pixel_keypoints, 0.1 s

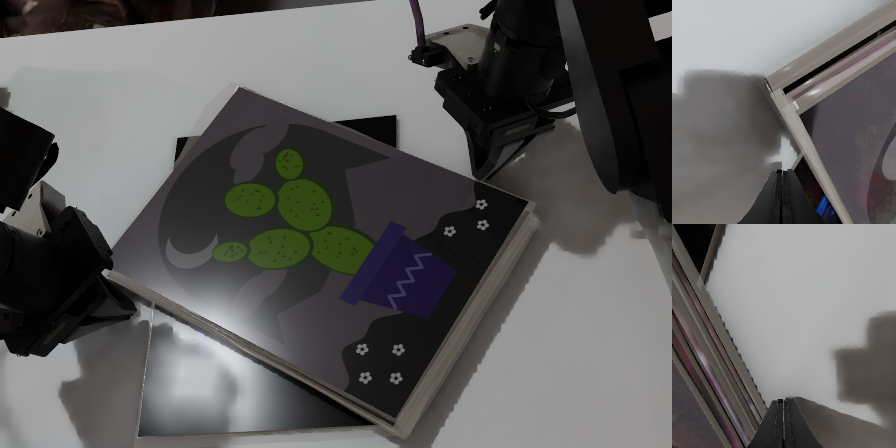R 122 -48 856, -14 68 72, 84 -30 45, 0. L -174 67 845, 50 30 81, 70 -69 -18, 0. Camera 727, -20 -53 -83

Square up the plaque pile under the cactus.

R697243499650425498669415498 L180573510297620509281645509
